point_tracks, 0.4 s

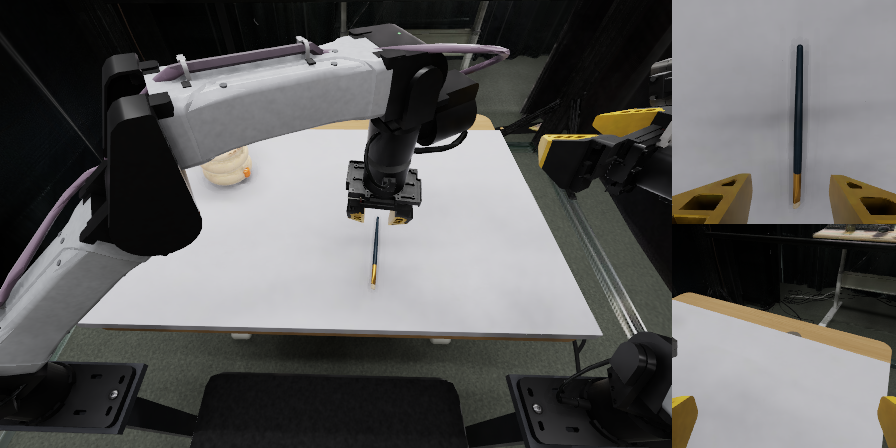R 305 -115 387, -42 -56 71, 90 -34 26, 93. L 65 -13 492, 0 54 84, 99 11 -7, 37. Camera 463, -1 -61 -79
0: (698.1, 175.9, 0.301)
1: (545.5, 145.3, 0.372)
2: (608.3, 121.4, 0.402)
10: (387.2, 162.9, 0.392)
11: (394.9, 218.0, 0.490)
12: (359.0, 214.1, 0.494)

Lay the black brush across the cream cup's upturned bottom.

0: (698.1, 175.8, 0.301)
1: (545.3, 145.3, 0.372)
2: (608.5, 121.3, 0.402)
10: (385.9, 161.4, 0.388)
11: (395.2, 216.6, 0.487)
12: (358.7, 213.0, 0.492)
